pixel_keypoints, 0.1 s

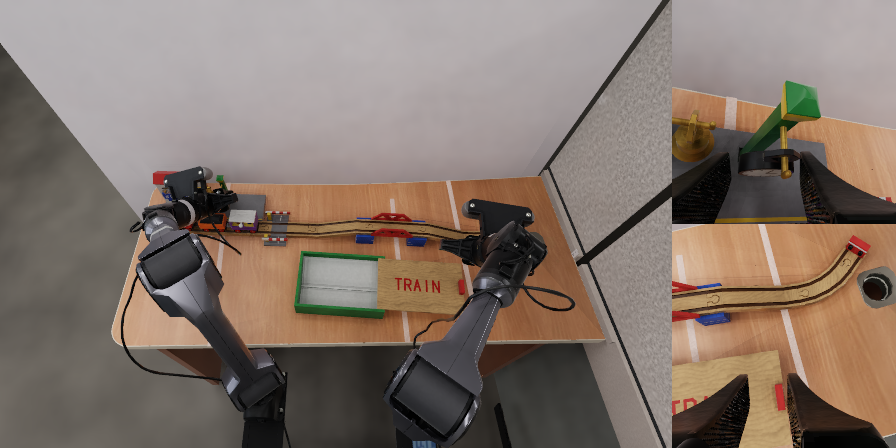R 281 57 813, 9 9 99, 98 17 -10, 24. L -283 -67 1013, 30 -28 91, 92 -16 -36, 44. Camera 921, 0 -50 -86

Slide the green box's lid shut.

R654558554622571540646575543 L352482481394459482371468485
